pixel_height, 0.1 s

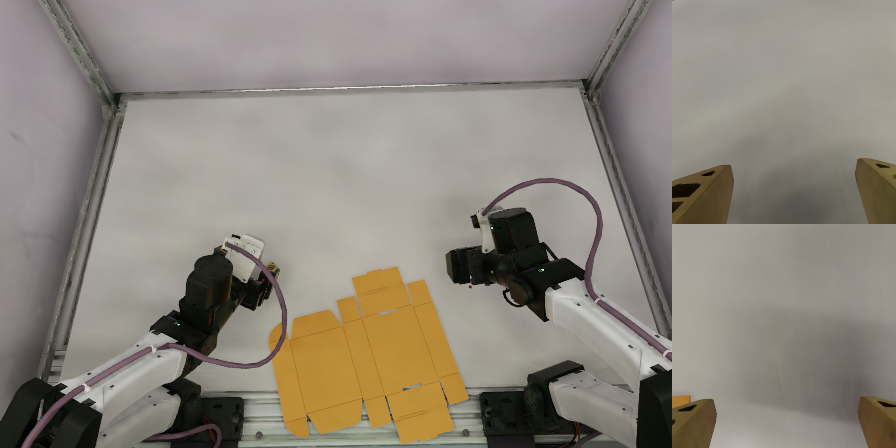R 236 874 409, -17 81 56, 98 8 19, 72. L -180 869 408, 26 52 82, 91 15 -38, 62. Camera 943, -2 87 48, 100 3 0

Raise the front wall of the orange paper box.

R473275069482499498495 L270276066493516503493
